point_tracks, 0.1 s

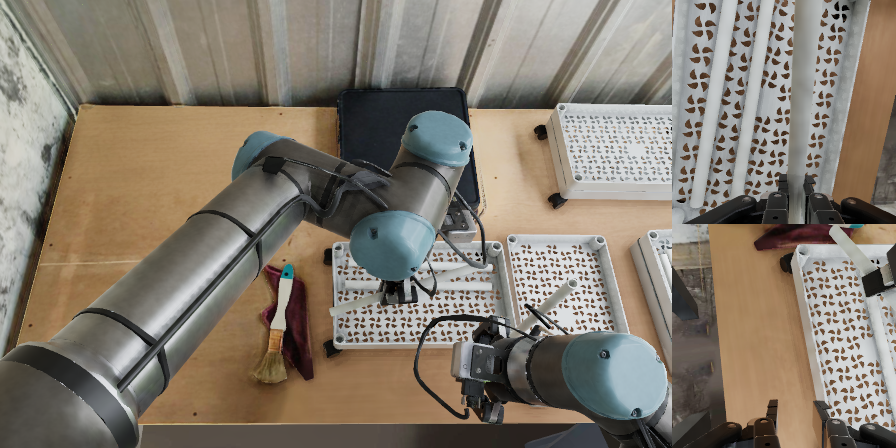R 189 206 772, -21 23 95, 16 -95 27, 32. L 78 107 818, -11 65 75, 15 75 -64, 13. Camera 878, 2 -46 -89
0: (511.1, 369.5, 0.659)
1: (465.6, 385.9, 0.766)
2: (469.2, 349.1, 0.779)
10: (403.7, 244.8, 0.728)
11: (389.6, 303.4, 0.807)
12: (385.1, 285.2, 0.829)

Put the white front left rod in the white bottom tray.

0: (534.5, 378.8, 0.650)
1: (479.8, 390.3, 0.757)
2: (485.4, 353.3, 0.770)
10: (432.2, 250.9, 0.745)
11: (399.3, 301.9, 0.825)
12: (396.9, 290.8, 0.838)
